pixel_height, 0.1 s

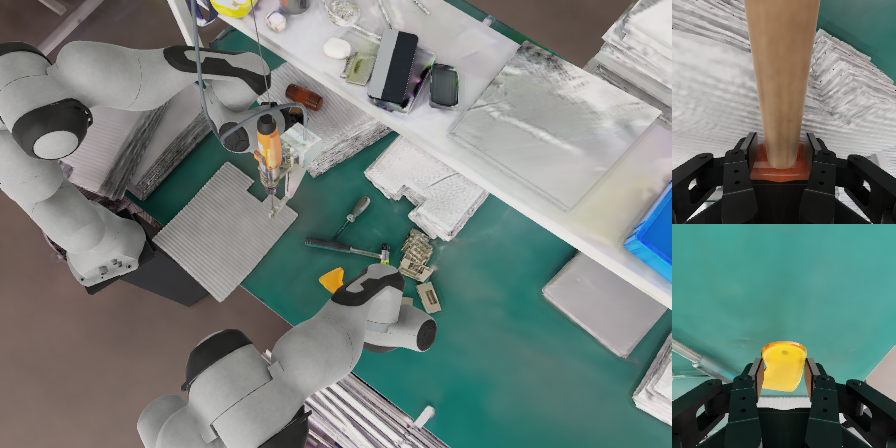R 30 1299 183, -50 78 37, -61 -1 -79, 36. L -112 1191 670, 33 73 60, -88 1 48, 43. Camera 1369, 0 96 28, 100 0 0

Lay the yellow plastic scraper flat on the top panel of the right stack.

R351281095501507499465 L295112178500500500499
